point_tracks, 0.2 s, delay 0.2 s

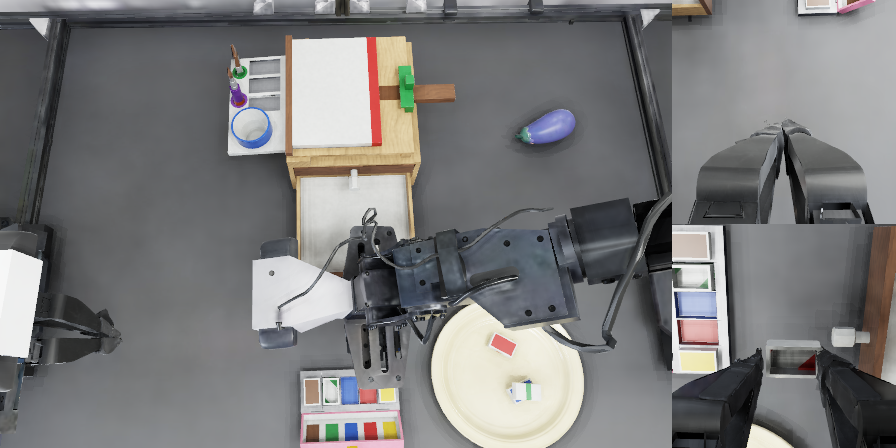R 25 101 586, -19 30 93, -4 -95 30, 29. L -198 97 467, 58 24 78, 1 95 -30, 0. Camera 679, -1 -30 -95
0: (390.0, 298.1, 0.474)
1: (359.8, 340.5, 0.578)
2: (357.6, 294.9, 0.593)
10: (-51.2, 322.7, 0.374)
11: (105.7, 348.4, 0.464)
12: (108.4, 324.9, 0.470)

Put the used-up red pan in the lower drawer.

0: (373.6, 223.6, 0.494)
1: (345.9, 275.6, 0.599)
2: (344.9, 237.8, 0.612)
